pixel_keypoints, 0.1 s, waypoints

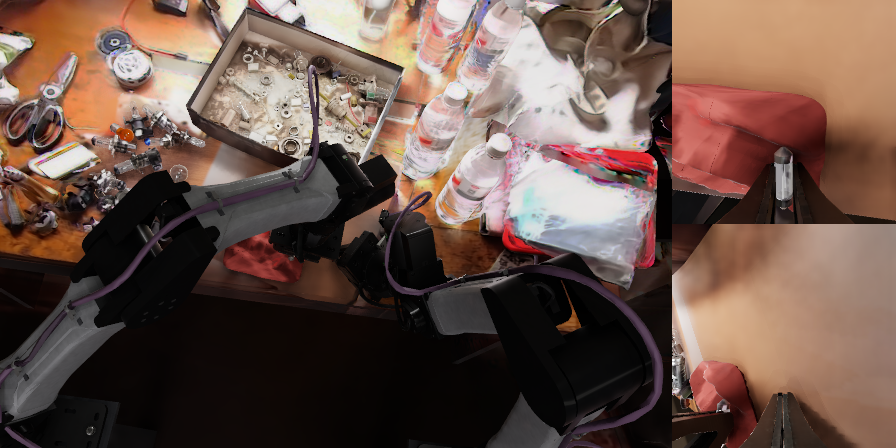R 2 48 896, -64 -21 74, 50 63 60, 0. L -66 39 871, -30 35 89, 94 28 21, 9. Camera 850, 12 -38 -92

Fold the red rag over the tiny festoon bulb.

R554574500498539500504550500 L470496481465529490451523493
